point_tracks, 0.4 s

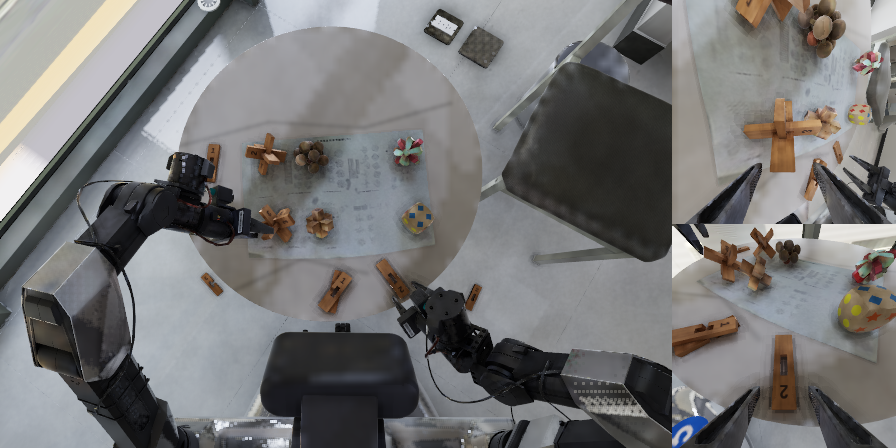R 145 143 679, -32 -33 89, 81 -58 7, 46. L -153 18 660, 62 21 75, 78 -17 -60, 49. Camera 1161, -2 -15 -99
0: (440.6, 328.5, 0.572)
1: (393.1, 302.6, 0.677)
2: (418.5, 283.5, 0.681)
10: (205.4, 220.2, 0.570)
11: (271.8, 230.5, 0.639)
12: (249.7, 235.7, 0.681)

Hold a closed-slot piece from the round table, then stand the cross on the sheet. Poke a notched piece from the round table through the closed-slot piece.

0: (440.6, 328.5, 0.572)
1: (393.2, 302.6, 0.677)
2: (418.4, 283.7, 0.681)
10: (212.7, 243.1, 0.526)
11: (279.1, 249.7, 0.608)
12: (252.6, 246.6, 0.645)
